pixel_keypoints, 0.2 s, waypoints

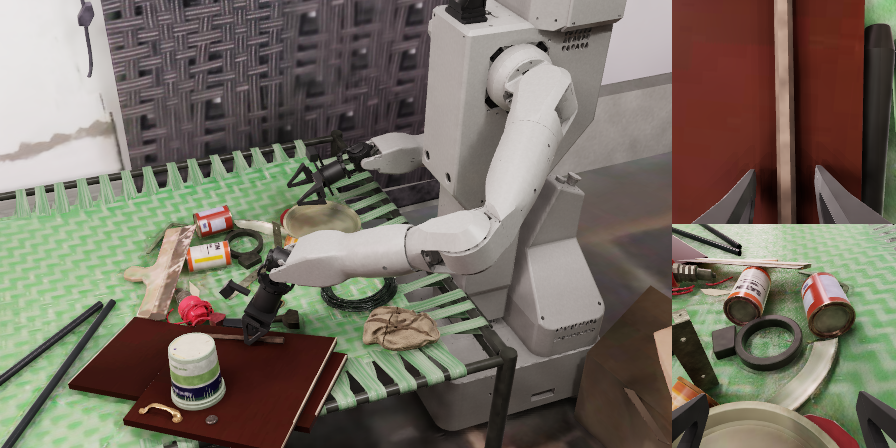R -111 -86 2226, -87 48 -4, -34 -54 77, 89. L -197 258 1840, -39 82 43, 20 -38 90, 36. Camera 1314, 0 -83 -56

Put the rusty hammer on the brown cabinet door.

L433602497420652499412674495
